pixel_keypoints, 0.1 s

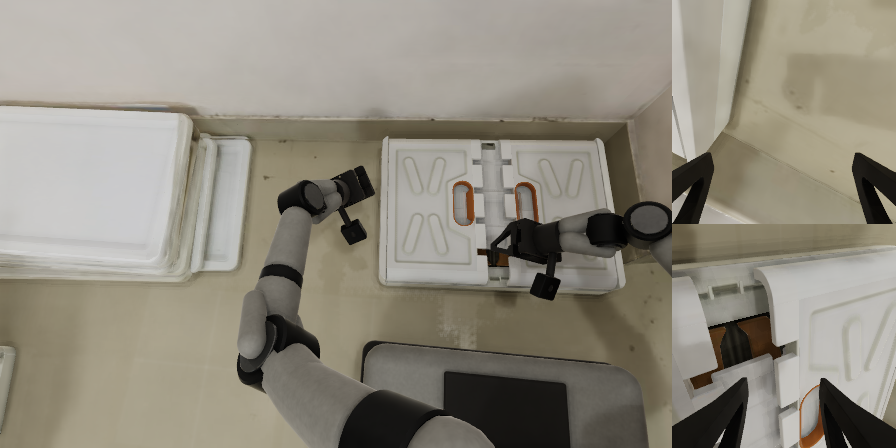R 344 51 849, -46 23 86, -88 -23 -41, 45. L 26 -73 942, 28 -12 95, -87 39 30, 89. Camera 969, -8 -31 -95

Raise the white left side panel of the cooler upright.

R723523500680546501655535495 L496458500488468501533438499
